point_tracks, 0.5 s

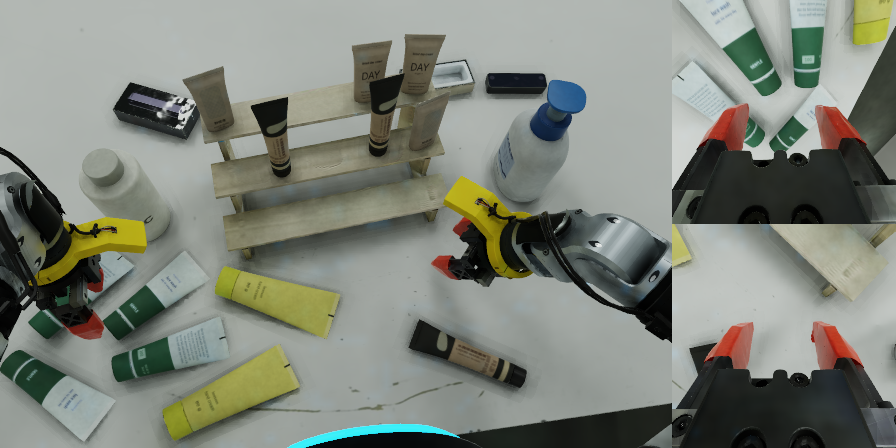R 134 28 613, -43 7 90, 58 -75 33, 47. L -261 91 561, 7 62 78, 30 73 -61, 56. Camera 639, 0 -41 -91
0: (526.5, 244.7, 0.505)
1: (434.7, 269.7, 0.602)
2: (463.4, 226.5, 0.624)
10: (37.5, 241.9, 0.467)
11: (95.8, 337.6, 0.538)
12: (94.7, 279.6, 0.584)

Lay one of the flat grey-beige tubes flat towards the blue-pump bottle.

0: (536.3, 226.5, 0.529)
1: (429.2, 194.2, 0.598)
2: (470.5, 158.8, 0.614)
10: (37.6, 242.0, 0.467)
11: (95.8, 337.7, 0.538)
12: (94.7, 279.8, 0.584)
